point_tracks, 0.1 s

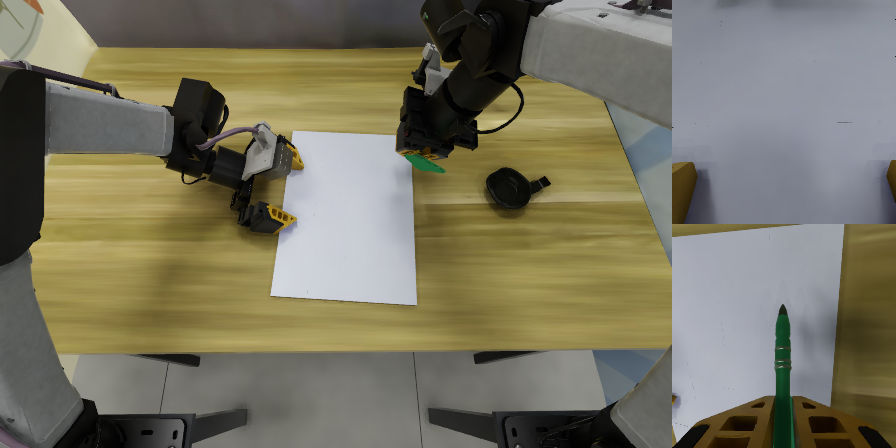R 111 -111 546, -28 29 92, 96 18 23, 7. L -70 -54 603, 85 27 45, -7 91 -41, 94. Camera 539, 1 -42 -91
0: (458.0, 101.2, 0.436)
1: (402.8, 147.3, 0.543)
2: (419.3, 151.4, 0.549)
10: (220.3, 165.9, 0.549)
11: (288.6, 222.6, 0.580)
12: (297.0, 161.9, 0.627)

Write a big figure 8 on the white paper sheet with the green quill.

0: (408.6, 86.8, 0.440)
1: (365.9, 135.4, 0.548)
2: (378.3, 139.5, 0.552)
10: (218.3, 174.9, 0.560)
11: (283.8, 231.2, 0.595)
12: (291.4, 172.1, 0.645)
